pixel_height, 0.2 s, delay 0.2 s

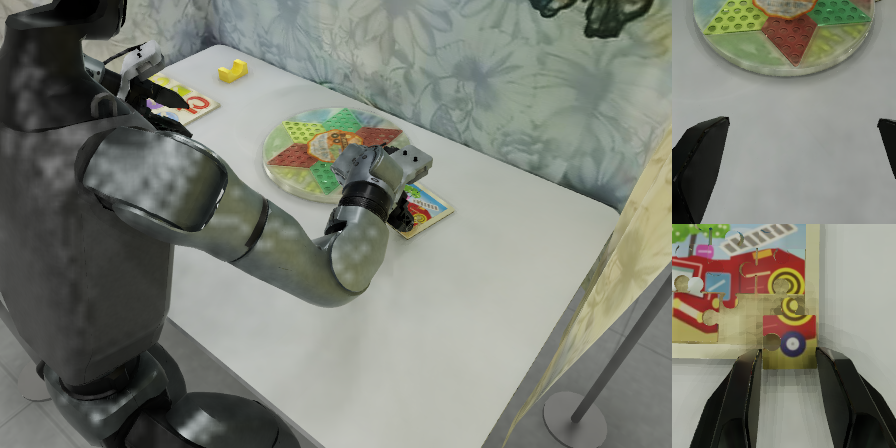R 99 551 575, 42 84 34, 62 0 -78, 28. L -242 452 707, 79 58 19, 25 -1 -97, 81. Camera 579, 0 70 72, 100 0 0

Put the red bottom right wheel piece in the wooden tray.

R401217022501501498495 L184119127500500500501
